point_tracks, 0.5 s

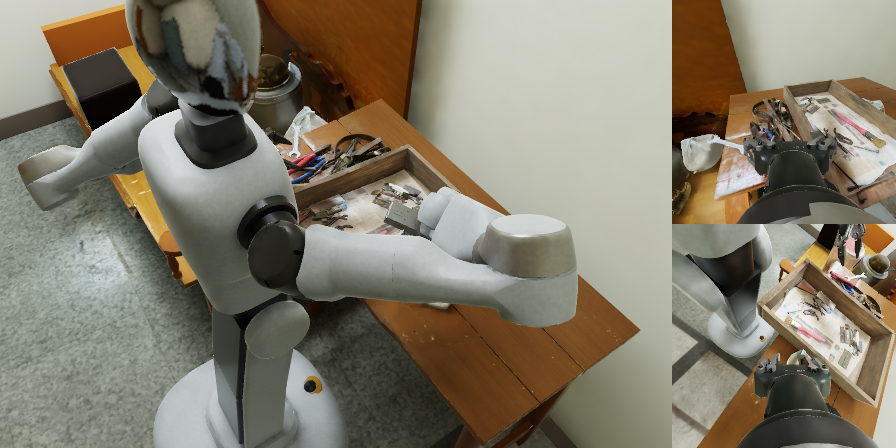R 124 92 1238, -25 35 90, 38 -82 42, 41. L -109 -187 1485, 78 22 58, 27 72 -64, 102. Camera 1130, 0 -65 -76
0: (409.4, 247.9, 1.129)
1: (385.5, 275.8, 1.225)
2: (394.5, 252.9, 1.251)
10: (258.4, 142.4, 1.415)
11: (301.5, 170.4, 1.446)
12: (291.5, 141.9, 1.524)

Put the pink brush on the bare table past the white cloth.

0: (371.8, 208.6, 1.193)
1: (368.1, 249.5, 1.273)
2: (358.2, 229.4, 1.304)
